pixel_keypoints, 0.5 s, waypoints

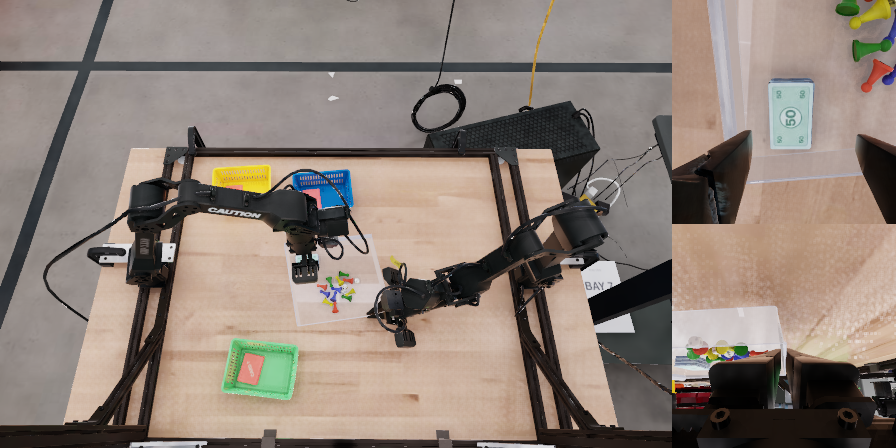R 85 214 1004, -76 37 53, 13 89 -43, 2. L -71 76 1023, 6 42 91, 10 90 -42, 55. Camera 1036, -1 -41 -91

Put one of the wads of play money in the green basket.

R580615500535630499537640502 L466518510471566511469528508
